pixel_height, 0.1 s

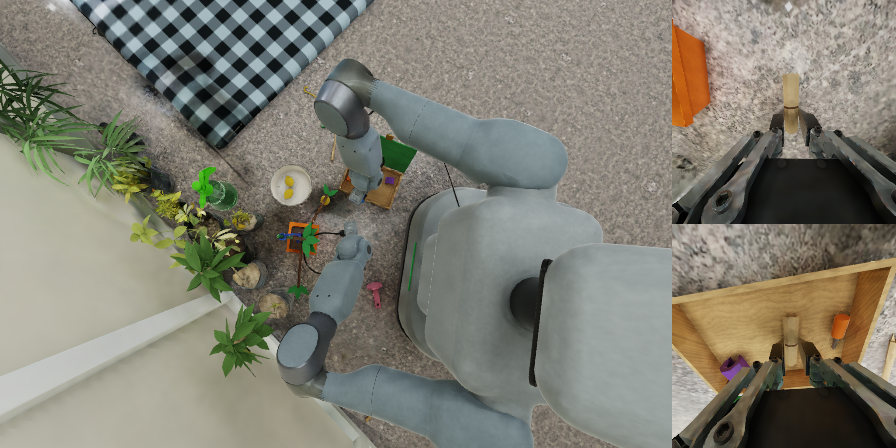R 103 1232 247, 7 99 16, -89 -1 45, 19. L 45 1201 -21, 1 100 1, 99 -1 11, 19. Camera 1251, -1 100 6, 100 1 0

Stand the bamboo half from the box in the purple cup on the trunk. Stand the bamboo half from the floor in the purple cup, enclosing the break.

R365180019500500500493 L349253073509501502493
